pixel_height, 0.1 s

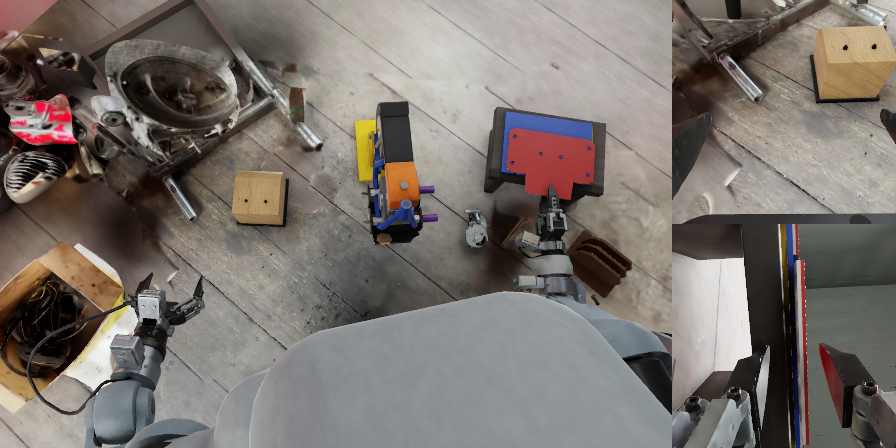R 506 1066 346, 4 1 100, 0 -100 1, 34. L -327 961 132, 5 56 82, 100 0 -6, 101. Camera 1203, 0 97 24, 100 0 0

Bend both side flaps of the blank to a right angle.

R549191141501500501466
